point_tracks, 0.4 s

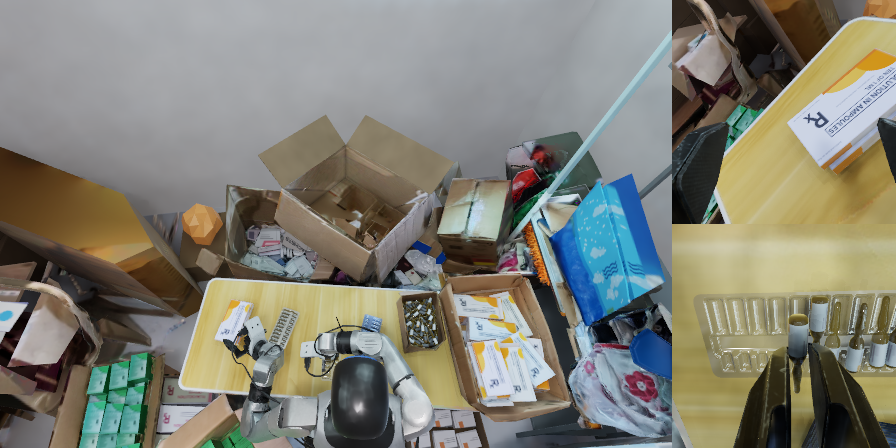R -22 454 1158, 0 59 81, 5 -81 59, 9. L -317 353 1101, -79 -21 58, 62 -24 75, 81. Camera 1249, 0 -57 -82
0: (329.0, 348.2, 1.060)
1: (329.2, 363.2, 1.149)
2: (329.7, 354.3, 1.166)
10: (261.8, 349.8, 1.032)
11: (249.8, 326.6, 1.139)
12: (223.4, 341.9, 1.063)

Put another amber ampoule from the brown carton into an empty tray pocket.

0: (329.2, 348.8, 1.067)
1: (329.5, 362.1, 1.159)
2: (329.9, 355.4, 1.171)
10: (261.8, 349.8, 1.032)
11: (249.8, 326.6, 1.140)
12: (223.3, 342.0, 1.063)
